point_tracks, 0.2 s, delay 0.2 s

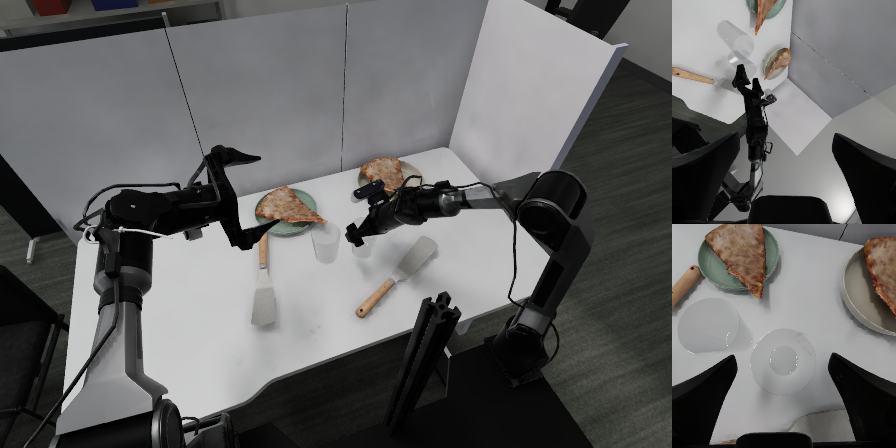R 75 7 952, -34 19 92, 81 -43 39, 100. L -126 -53 640, 62 -24 75, -27 -96 -8, 100. Camera 822, 0 -66 -75
0: (388.6, 216.6, 0.841)
1: (347.0, 237.4, 0.928)
2: (384.6, 216.4, 0.975)
10: (197.4, 206.5, 0.550)
11: (250.9, 157.2, 0.635)
12: (271.1, 226.4, 0.645)

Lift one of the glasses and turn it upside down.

0: (386.6, 221.7, 0.859)
1: (346.2, 241.9, 0.947)
2: (383.3, 221.1, 0.993)
10: (197.4, 206.5, 0.550)
11: (250.9, 157.1, 0.635)
12: (271.1, 226.4, 0.645)
